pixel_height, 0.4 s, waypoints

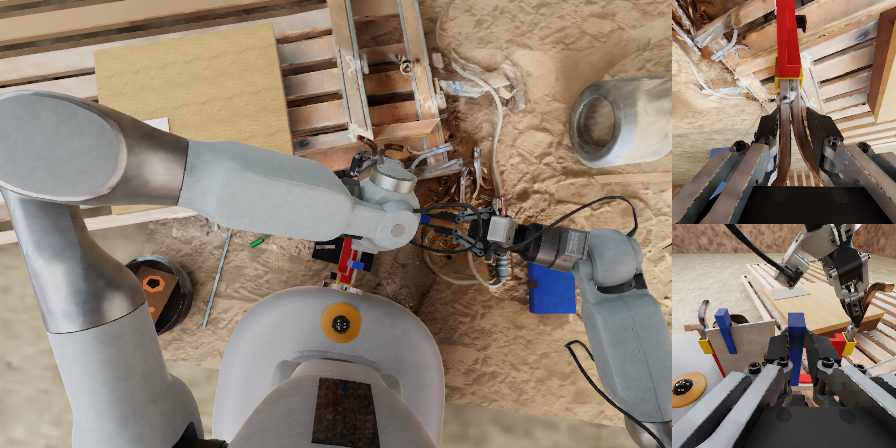R 163 723 68, -95 21 23, 24 -1 97, 14. L 79 772 200, 7 87 49, -97 -6 24, 24. Camera 1233, 0 100 8, 100 0 0

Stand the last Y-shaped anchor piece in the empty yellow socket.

R425220510500500500486 L375157451500500500476
